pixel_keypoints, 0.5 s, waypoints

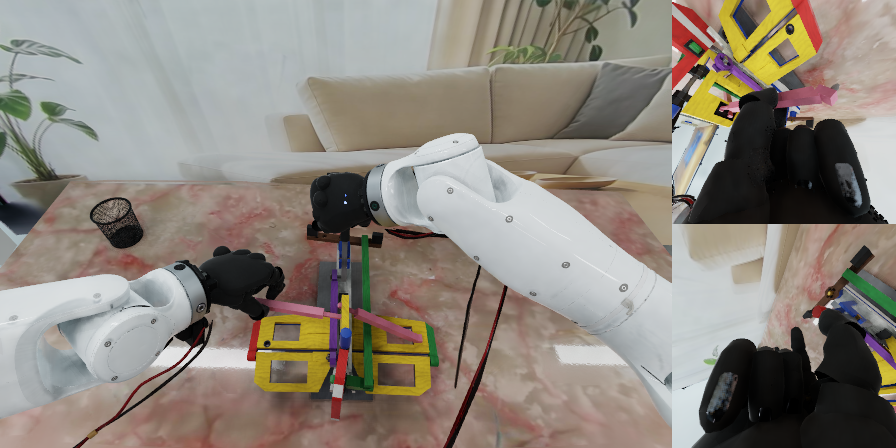R 15 -21 613, 14 33 93, 94 25 -23, 29, tips -2 -136 190, 9 -167 186, -26 -133 97, -14 -131 88, 7 -125 77. L -102 126 577, 40 69 60, 17 -70 70, 11, tips -34 140 189, -30 144 180, -41 124 94, -31 126 85, -12 122 85. Camera 689, 1 -68 -73

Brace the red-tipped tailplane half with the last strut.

R499435500494475501524487499t500500500i500500500r500500500 L391556487437617485434634498t499500500i500501500r500500500l500500500
